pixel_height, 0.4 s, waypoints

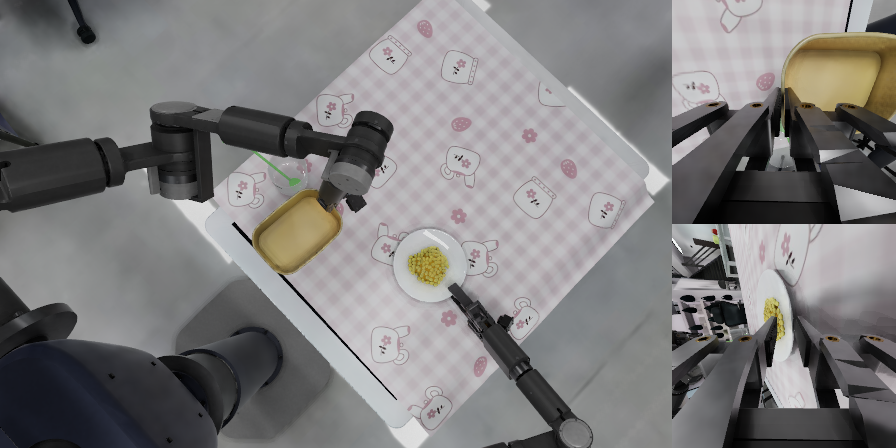R 253 1127 22, -47 50 73, 27 87 -42, 21. L -10 1026 194, -18 97 -13, -75 -22 -63, 3. Camera 1153, 0 99 15, 100 0 0

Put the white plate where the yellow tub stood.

R451293026500500500479 L331204126500500500497
